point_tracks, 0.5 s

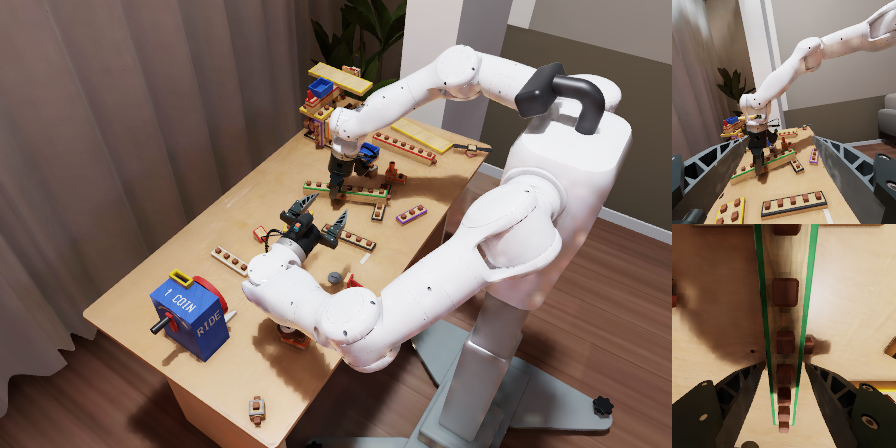R -3 -98 1524, -18 66 73, -25 68 -68, 49. L -15 -45 1195, 52 -66 55, 85 47 -24, 77. Camera 1036, 0 -70 -71
0: (342.3, 161.8, 1.437)
1: (337.8, 184.5, 1.547)
2: (331.9, 199.1, 1.500)
10: (301.3, 239.2, 1.129)
11: (346.9, 214.6, 1.183)
12: (312.5, 195.7, 1.206)

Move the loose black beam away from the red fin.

0: (342.4, 161.9, 1.438)
1: (335.6, 189.4, 1.532)
2: (333.9, 193.6, 1.519)
10: (301.3, 239.2, 1.129)
11: (346.9, 214.6, 1.183)
12: (312.3, 195.7, 1.207)
